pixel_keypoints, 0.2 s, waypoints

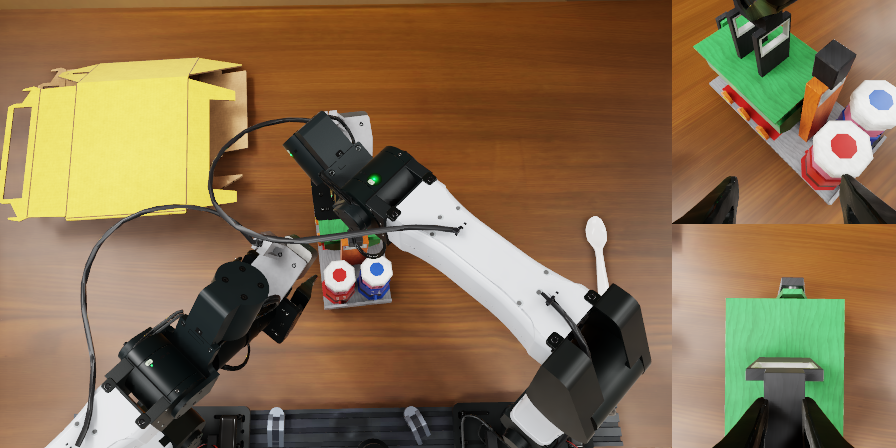R 15 -53 798, -5 -13 99, 99 -10 4, 18. L -55 62 758, 47 -38 80, 79 59 -18, 52. Camera 917, 0 -31 -95

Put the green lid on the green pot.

R517456513503448511519445510 L405639500479593500439547499
